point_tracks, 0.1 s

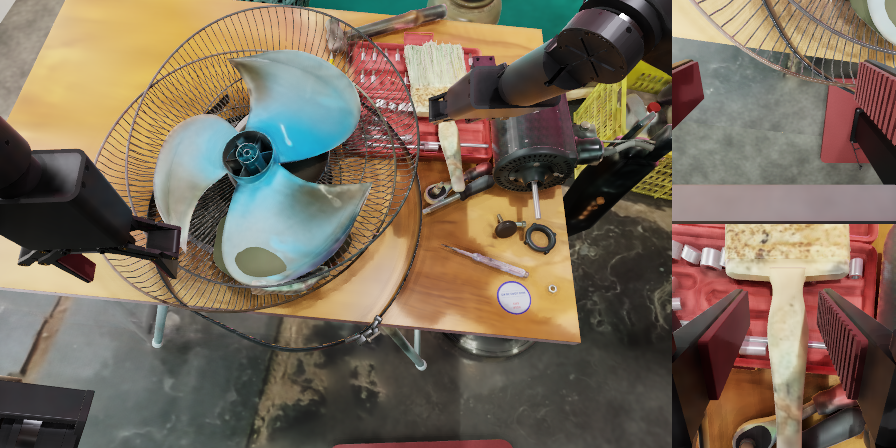R 179 -164 696, -4 -9 99, 100 -4 4, 41. L -233 55 529, -1 41 91, 100 -4 3, 86. Camera 643, 3 -41 -91
0: (482.6, 102.3, 0.577)
1: (434.1, 116.3, 0.695)
2: (474.1, 115.0, 0.697)
10: (81.5, 230.0, 0.419)
11: (179.5, 269.6, 0.530)
12: (86.7, 273.7, 0.527)

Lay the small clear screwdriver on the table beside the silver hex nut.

0: (483.4, 96.5, 0.563)
1: (438.4, 111.6, 0.681)
2: (468.3, 110.6, 0.683)
10: (84.3, 230.3, 0.420)
11: (181.5, 269.8, 0.531)
12: (88.9, 273.8, 0.528)
